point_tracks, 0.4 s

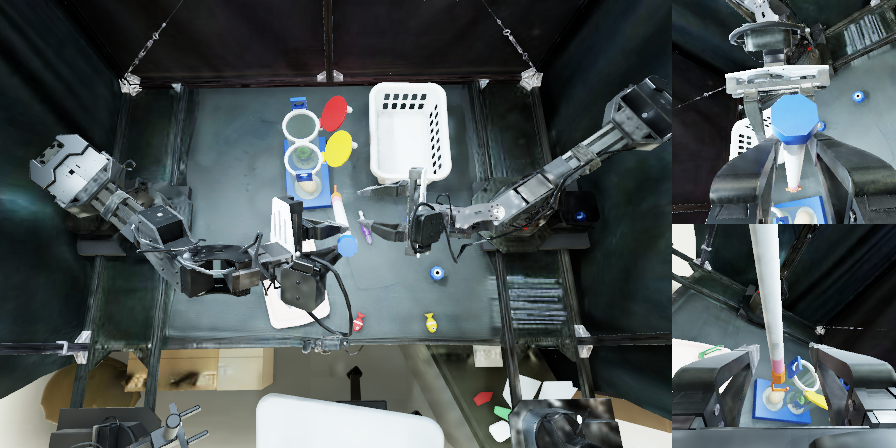R 49 -29 712, -95 -9 30, 0 -96 -29, 45. L 10 21 597, 84 -16 51, -3 94 33, 18. Camera 1021, 0 -29 -96
0: (432.8, 213.1, 0.676)
1: (363.4, 225.3, 0.721)
2: (364.1, 189.9, 0.702)
10: (268.0, 253.7, 0.536)
11: (342.5, 249.4, 0.604)
12: (343.3, 226.0, 0.591)

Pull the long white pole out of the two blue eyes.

0: (431.7, 215.8, 0.680)
1: (363.0, 228.2, 0.726)
2: (363.3, 192.9, 0.706)
10: (263.8, 245.7, 0.529)
11: (340.6, 236.1, 0.592)
12: (340.7, 223.4, 0.585)
